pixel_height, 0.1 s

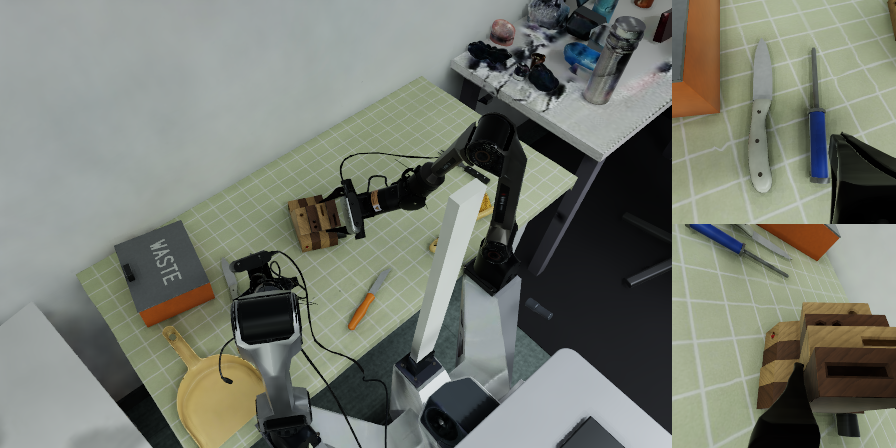R -18 1055 833, -84 53 12, -25 -57 78, 64. L -163 1093 654, -18 77 61, 93 -6 35, 0. Camera 1147, 0 79 61, 100 0 0

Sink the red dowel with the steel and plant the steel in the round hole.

R328216092500500500489 L264289054506501506500
